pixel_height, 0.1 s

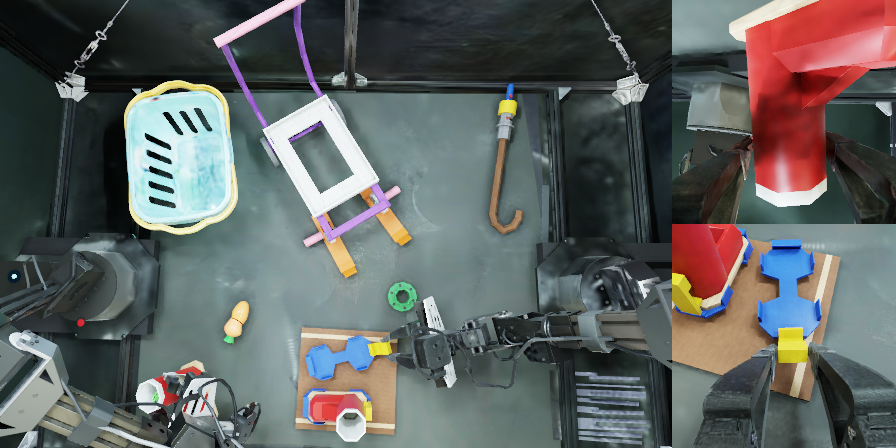R 87 817 -113, -84 50 -21, -25 -1 97, 22. L -297 733 -174, -66 67 34, -33 16 -93, 48. Camera 866, -1 99 15, 100 1 0

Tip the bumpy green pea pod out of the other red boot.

R389348048500500500478 L176393137498488479456
